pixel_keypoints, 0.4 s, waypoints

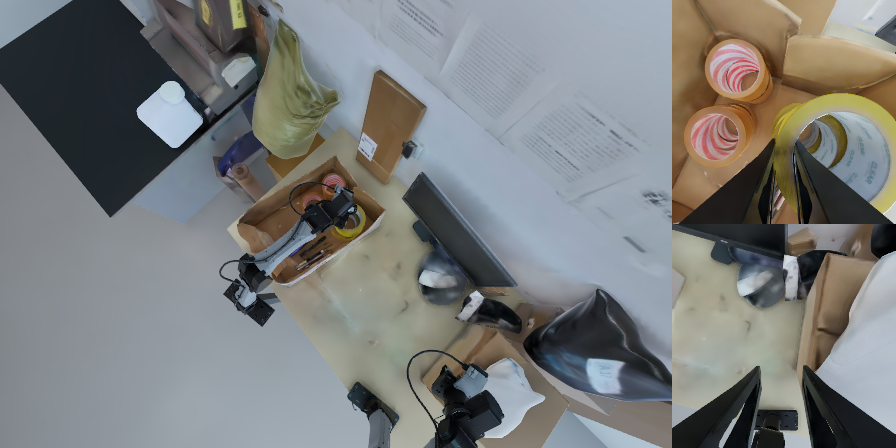R 335 434 856, 28 -20 94, 81 58 -12, 43. L 9 -46 1090, 22 -16 96, 89 44 -12, 20. Camera 1235, 0 -21 -98

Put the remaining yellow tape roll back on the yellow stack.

R619771500605711501625734499 L496490511510487509495477510
